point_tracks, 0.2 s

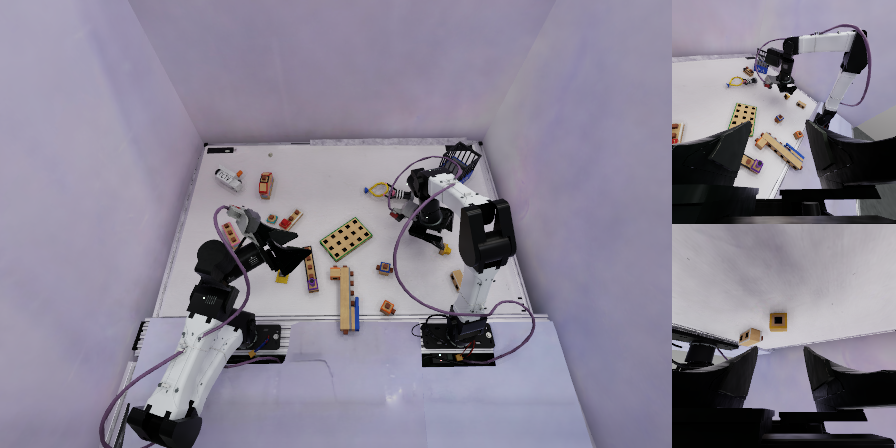R 343 44 989, 29 61 74, 51 -75 42, 73. L -92 45 760, 84 -49 24, 48 43 -76, 82. Camera 953, -2 -51 -86
0: (441.8, 213.9, 0.901)
1: (437.8, 249.0, 0.970)
2: (448.4, 226.7, 1.009)
10: (254.7, 268.2, 0.731)
11: (306.9, 252.9, 0.721)
12: (290.9, 232.9, 0.799)

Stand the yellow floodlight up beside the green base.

0: (441.6, 215.9, 0.907)
1: (439.1, 251.3, 0.972)
2: (449.0, 229.4, 1.013)
